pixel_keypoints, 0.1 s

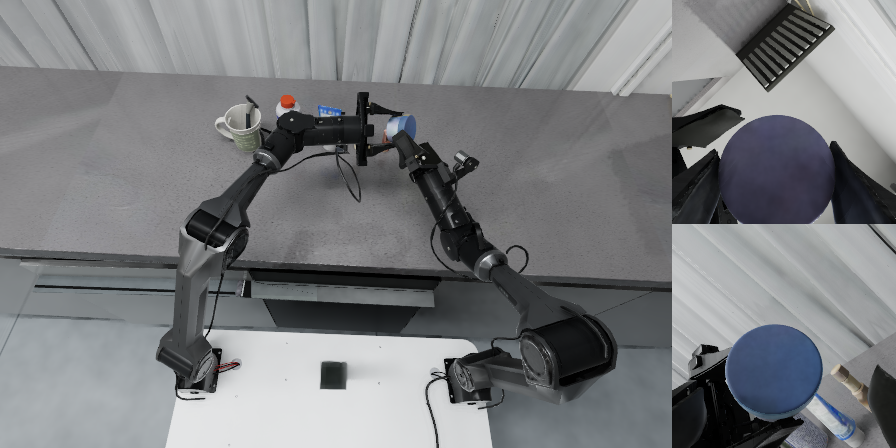R 157 -165 746, -35 -88 31, 58 6 81, 91. L 123 -196 757, 99 -5 16, 0 -96 -29, 55. Camera 795, 2 -48 -88

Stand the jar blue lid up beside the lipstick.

R600446491562359478586377488 L502356475562341471561368456
